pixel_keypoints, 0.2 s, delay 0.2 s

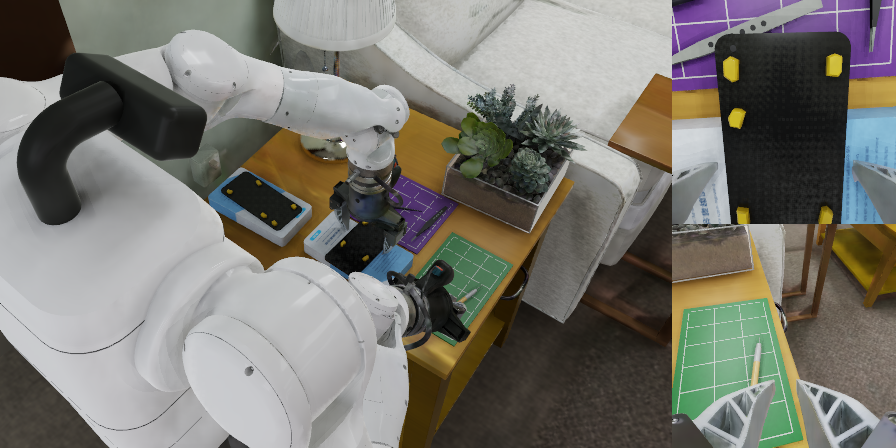R 192 136 1167, 58 3 81, 65 58 -48, 22. L 55 25 1341, 0 64 77, 78 48 -40, 88. Camera 1089, 0 -64 -77

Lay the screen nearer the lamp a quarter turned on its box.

R581631500606610501626636499 L529450496547541492506489500
